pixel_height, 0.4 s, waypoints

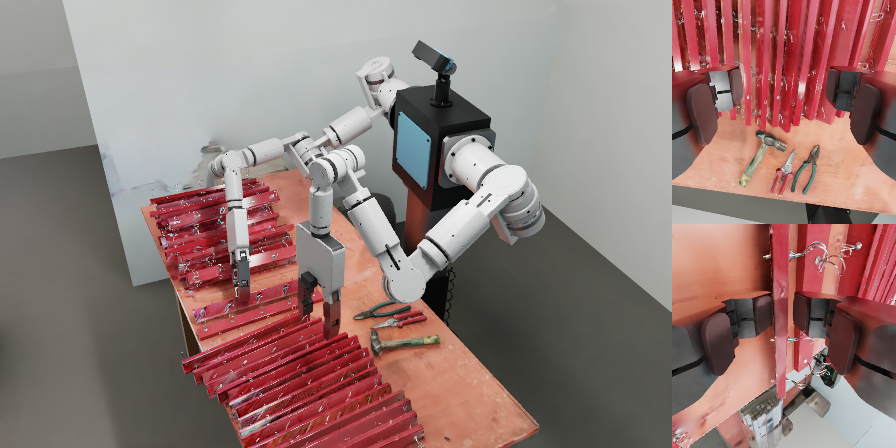R -294 1269 1434, 10 75 -66, 30 -65 -70, 30. L -48 1124 1178, -3 100 -5, -58 2 82, 102. Camera 1298, 0 56 83, 100 0 0

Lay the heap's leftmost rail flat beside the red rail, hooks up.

R241296030503500501504 L318322173500500500499
